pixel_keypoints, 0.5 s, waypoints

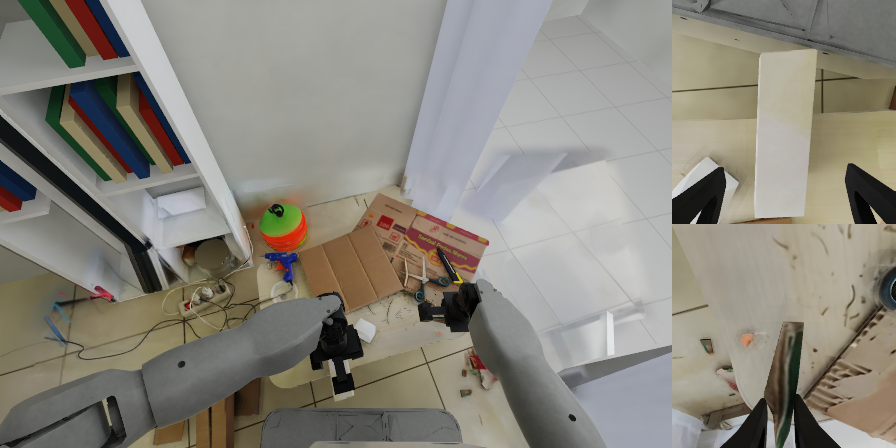R 315 265 921, 0 50 87, -4 -87 50, 16. L 3 327 799, 7 71 70, -97 20 -11, 72. Base. Camera 990, 0 -51 -86

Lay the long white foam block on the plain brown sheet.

R627625500613648504612638496 L499674521482714519521700519 B500500500
